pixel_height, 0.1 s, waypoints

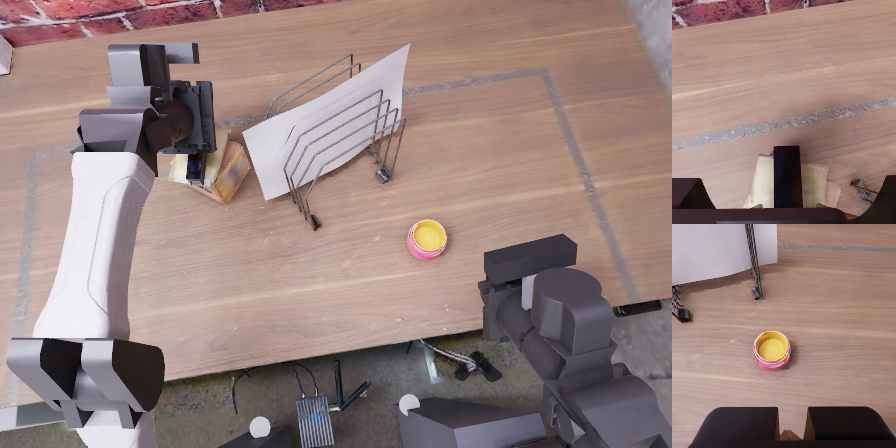R 200 633 116, -17 69 71, 97 0 23, 0. L -234 635 370, 1 78 63, 100 0 -2, 46. Camera 773, -2 94 33, 100 2 0

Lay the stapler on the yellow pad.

R486296139501501500500 L185145179500500500499
